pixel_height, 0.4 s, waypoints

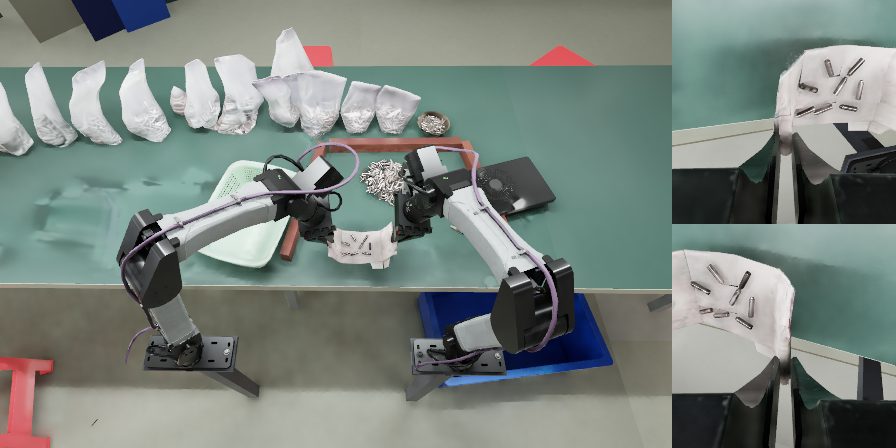R 127 807 427, -32 92 24, 95 32 7, 8. L -31 813 429, 28 92 28, 95 -31 5, 8. Camera 943, -1 87 50, 100 2 0

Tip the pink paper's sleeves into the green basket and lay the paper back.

R375229152497512497492 L302227152498510502492
